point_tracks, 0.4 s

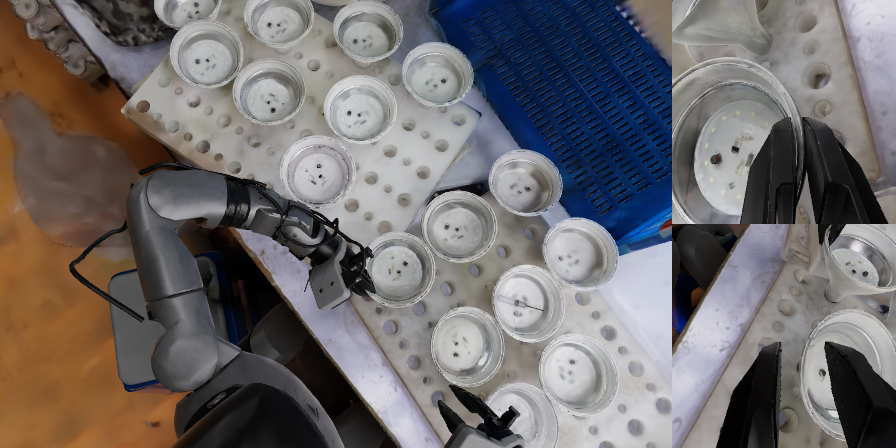R 158 242 671, -51 -46 73, 50 -84 -18, 25. L 51 104 767, 64 62 46, -77 50 40, 6. Camera 849, 0 -23 -97
0: (518.1, 471.3, 0.583)
1: (441.3, 411.7, 0.675)
2: (459.1, 386.3, 0.666)
10: (318.8, 244.6, 0.712)
11: (361.9, 293.7, 0.773)
12: (375.1, 286.3, 0.762)

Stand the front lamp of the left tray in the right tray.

0: (521.1, 474.8, 0.576)
1: (442.6, 413.5, 0.666)
2: (461.0, 387.6, 0.657)
10: (321.5, 244.2, 0.714)
11: (365.2, 292.3, 0.774)
12: (375.3, 286.9, 0.766)
